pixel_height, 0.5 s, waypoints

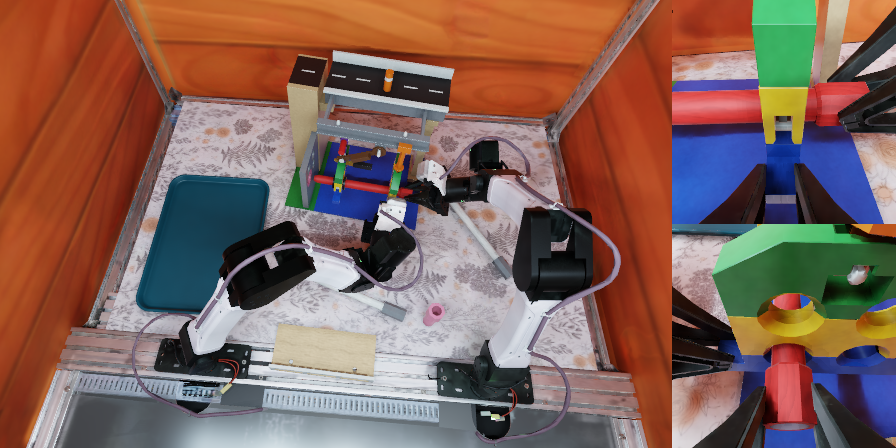R 191 831 526, -85 48 22, 18 -12 98, 25. L 140 850 490, 20 26 94, 98 2 -21, 18. Camera 940, 1 88 47, 100 -2 0

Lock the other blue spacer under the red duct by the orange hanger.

R410196105493501500475 L389214081499502499482
